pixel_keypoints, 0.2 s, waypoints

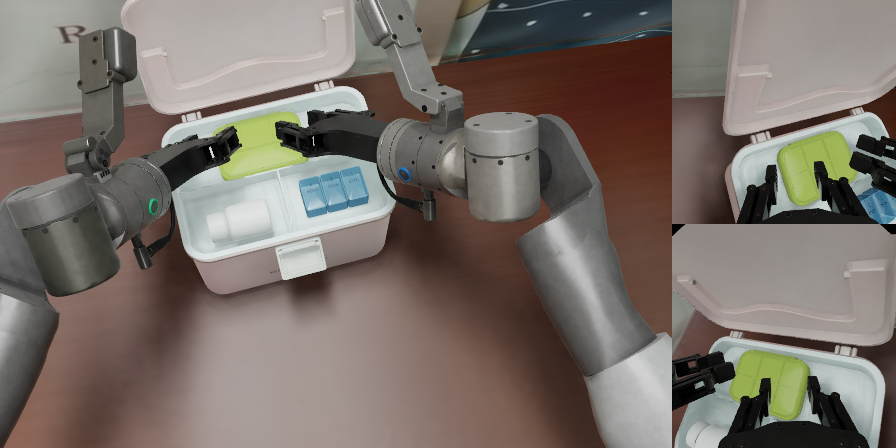R -35 -101 864, -66 -22 72, 74 -32 58, 36. L -126 -83 853, 30 -37 88, 91 -16 -38, 36. Camera 897, 0 -39 -92

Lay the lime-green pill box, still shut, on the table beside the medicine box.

R548382506448366508486347504 L322435506401370506359386504
